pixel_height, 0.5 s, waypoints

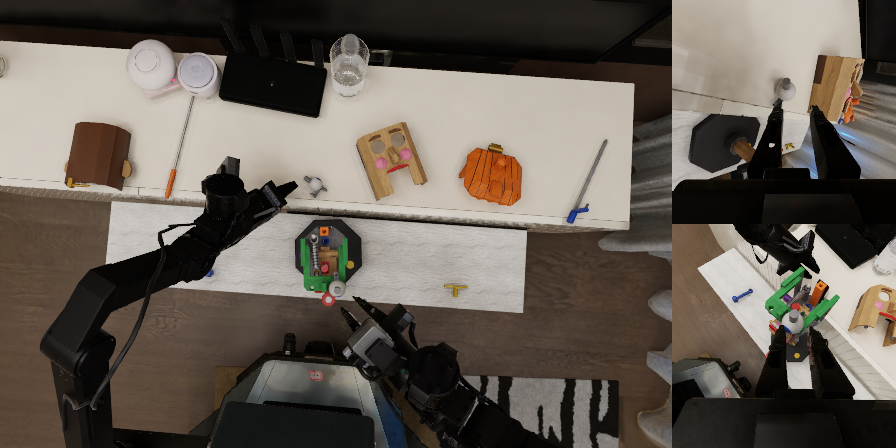R 24 636 -96, -62 49 61, 70 -1 71, 18. L -91 805 108, 60 63 49, 56 -77 30, 26. Camera 870, -1 100 5, 100 1 0

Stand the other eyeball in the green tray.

R354308234500500500501 L305180026501495502499
